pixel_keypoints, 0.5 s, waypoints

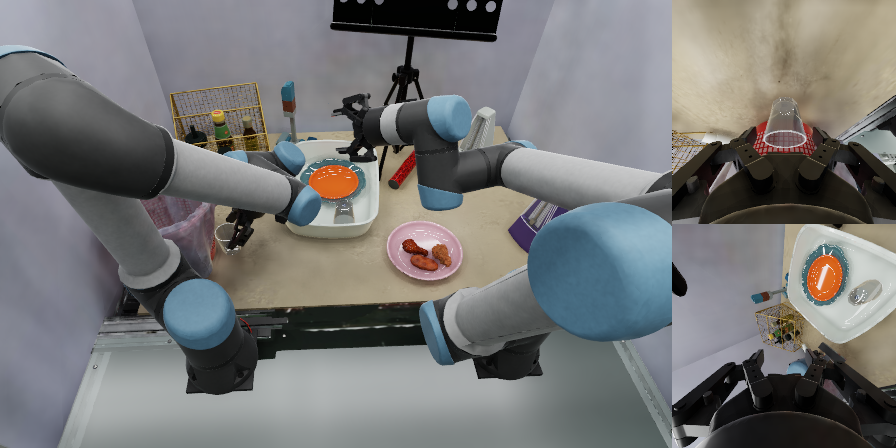R 8 -202 895, -65 -9 76, 13 97 23, 66. L -274 24 1058, -60 61 52, 17 73 -66, 85. Camera 867, -1 -67 -75

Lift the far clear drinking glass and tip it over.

R543355500501331499506394501 L417473503394535509394498497
